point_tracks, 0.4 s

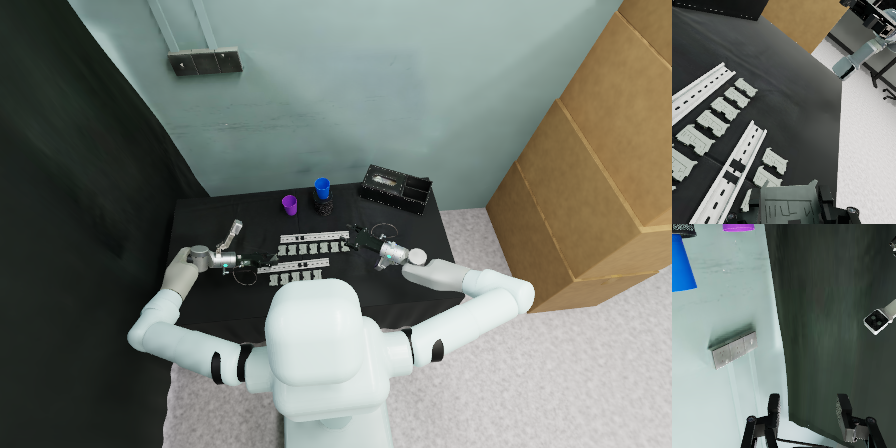R 40 34 1250, -89 -36 28, -45 75 -49, 46. L -237 133 1323, 93 4 37, 34 33 -88, 47. Camera 1336, -2 -52 -85
0: (378.6, 246.4, 1.217)
1: (351.3, 226.5, 1.266)
2: (343.1, 240.8, 1.234)
10: (239.6, 259.4, 1.279)
11: (274.2, 263.5, 1.294)
12: (271.0, 255.9, 1.353)

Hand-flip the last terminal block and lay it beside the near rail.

0: (383.9, 244.4, 1.217)
1: (356.9, 224.7, 1.271)
2: (348.4, 238.6, 1.238)
10: (231.6, 265.0, 1.288)
11: (265.3, 271.2, 1.319)
12: (262.7, 262.0, 1.363)
